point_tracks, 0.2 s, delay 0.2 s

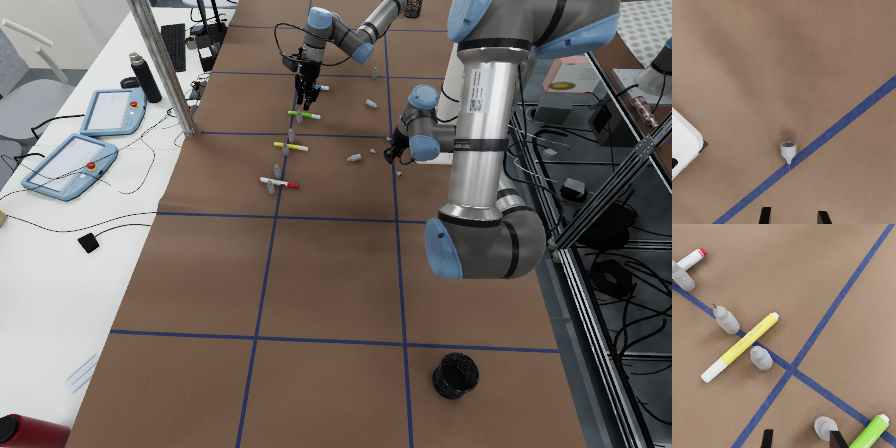R -124 -449 1422, -24 75 61, -54 -63 56, 47. L 199 -229 1295, -13 36 92, -74 59 -33, 40. Camera 1006, 0 -57 -82
0: (309.2, 72.9, 1.349)
1: (307.5, 108.8, 1.403)
2: (298.7, 100.7, 1.441)
10: (404.4, 137.1, 1.184)
11: (388.1, 161.8, 1.285)
12: (400.0, 152.5, 1.304)

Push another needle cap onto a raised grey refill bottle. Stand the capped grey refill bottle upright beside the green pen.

0: (305.8, 70.3, 1.326)
1: (307.9, 106.6, 1.388)
2: (299.7, 98.5, 1.427)
10: (406.9, 137.3, 1.189)
11: (391.6, 164.3, 1.286)
12: (402.9, 155.0, 1.308)
